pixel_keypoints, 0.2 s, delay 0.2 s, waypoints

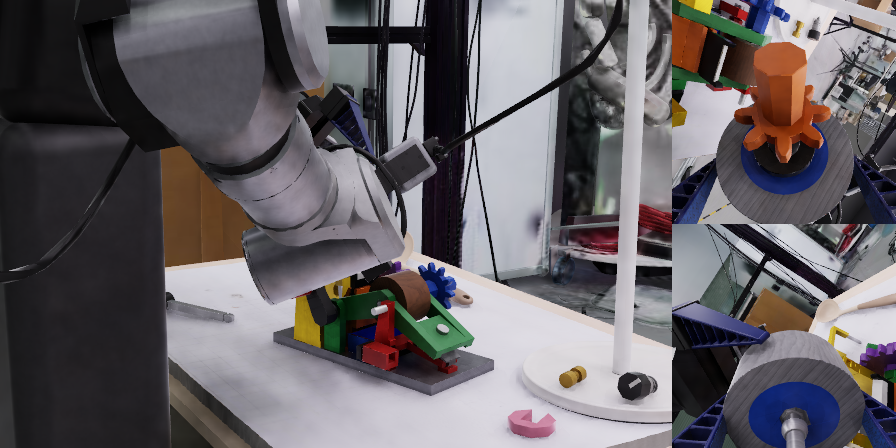R 10 -28 1069, 11 -20 97, 55 83 10, 90. L 4 -34 1074, 60 67 -45, 65 -73 -22, 102. Camera 385, 0 -98 -21

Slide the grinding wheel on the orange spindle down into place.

R497495500491424502526502498 L447359500546396500472523501
